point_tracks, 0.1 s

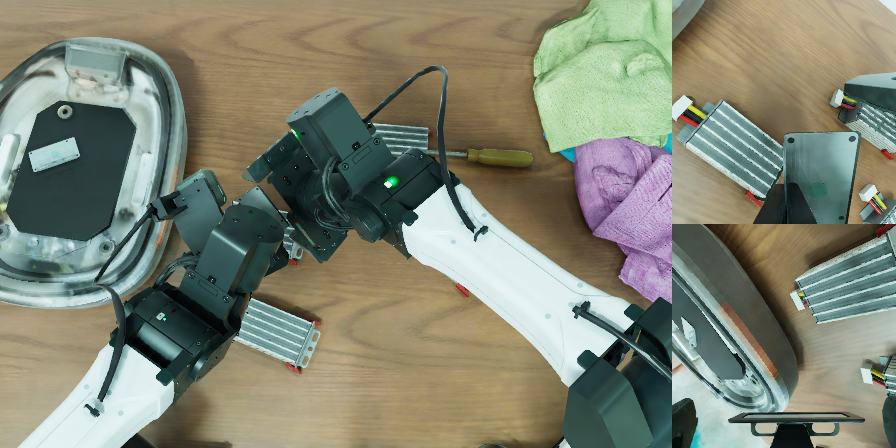R -71 -25 788, -60 5 80, 55 75 36, 90. L -103 -1 785, 6 -47 88, 84 -46 -30, 2. Camera 906, 1 -33 -94
0: (336.2, 194.0, 0.692)
1: (248.0, 166.4, 0.768)
2: (302.0, 237.4, 0.808)
10: (228.0, 278.7, 0.679)
11: (256.0, 219.3, 0.782)
12: (241.3, 227.8, 0.788)

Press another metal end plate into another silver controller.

0: (331.3, 198.6, 0.696)
1: (244.2, 171.5, 0.773)
2: (299.5, 241.8, 0.812)
10: (227.9, 278.8, 0.680)
11: (255.4, 219.8, 0.782)
12: (241.9, 227.6, 0.788)
